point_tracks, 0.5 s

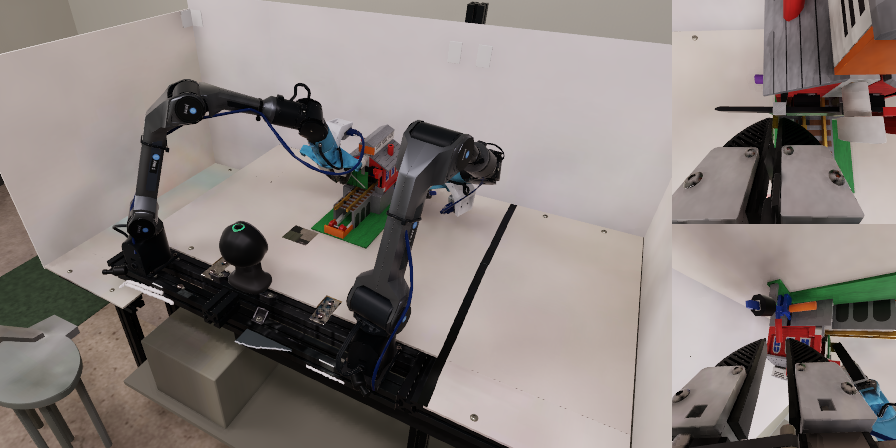R 216 -116 1185, -35 -1 94, -85 43 -32, 24. L 11 -119 1229, 28 43 86, 85 29 -43, 6. Camera 840, 0 -82 -57
0: (449.7, 173.4, 1.073)
1: (428.9, 174.4, 1.192)
2: (415.1, 181.4, 1.178)
10: (326.5, 152.0, 1.126)
11: (344.4, 179.3, 1.223)
12: (336.0, 176.8, 1.234)

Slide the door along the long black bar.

0: (449.7, 173.4, 1.073)
1: (428.9, 174.4, 1.192)
2: (415.2, 181.3, 1.178)
10: (333.0, 153.0, 1.118)
11: (349.6, 180.4, 1.216)
12: (342.9, 178.5, 1.225)
